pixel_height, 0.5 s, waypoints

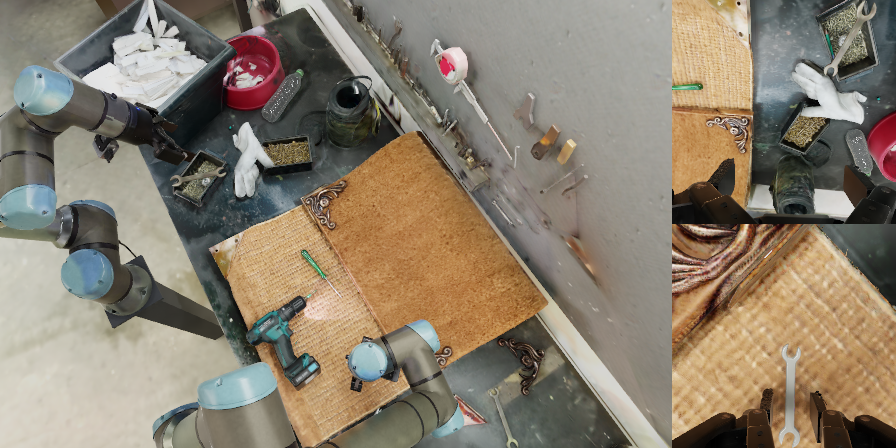R 66 1171 31, 0 100 0, -27 0 -96, 33. L -346 788 496, 41 88 25, -55 3 83, 88. Camera 1210, 0 93 35, 100 0 0

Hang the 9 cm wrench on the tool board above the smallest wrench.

R360364034500500500499
